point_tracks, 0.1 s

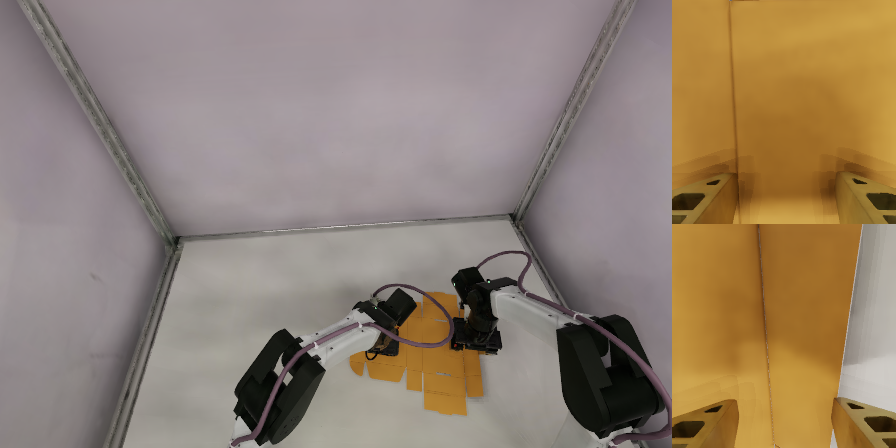R 328 308 863, 8 70 71, 98 7 -17, 45. L 104 304 899, 8 43 90, 99 10 -14, 45. Camera 884, -3 -68 -73
0: (479.8, 325.2, 0.777)
1: (455.6, 347.4, 0.869)
2: (483.1, 350.7, 0.858)
10: (377.6, 336.0, 0.791)
11: (389.4, 344.5, 0.894)
12: (363.8, 340.9, 0.903)

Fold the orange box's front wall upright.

0: (480.6, 325.4, 0.778)
1: (456.5, 347.3, 0.870)
2: (483.6, 350.5, 0.859)
10: (376.5, 338.5, 0.796)
11: (387.9, 346.8, 0.899)
12: (363.0, 343.2, 0.908)
